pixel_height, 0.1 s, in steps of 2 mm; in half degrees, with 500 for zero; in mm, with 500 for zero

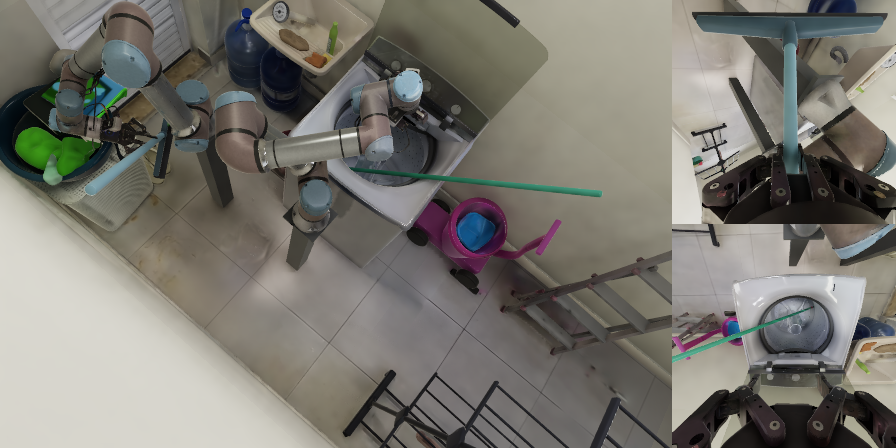R 428 1140 778, 31 88 36, -77 2 63, 87. L -461 1465 761, 93 37 1, 20 -54 81, 24. Camera 2448, 15 94 30, 99 -16 0

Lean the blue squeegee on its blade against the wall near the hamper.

L167157482497475507476
